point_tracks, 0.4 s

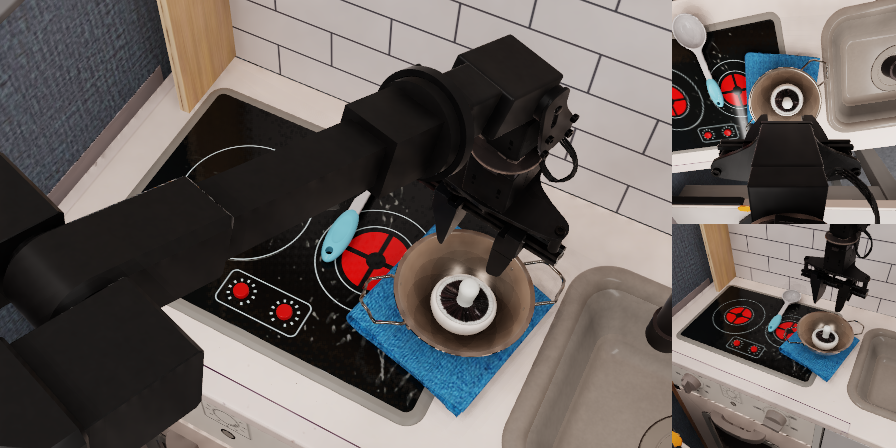R 87 9 575, -1 53 84, 79 53 -32, 30. Camera 595, 0 -55 -84
0: (509.3, 116.8, 0.473)
1: (442.8, 218.0, 0.583)
2: (509.9, 261.0, 0.567)

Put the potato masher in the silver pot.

done
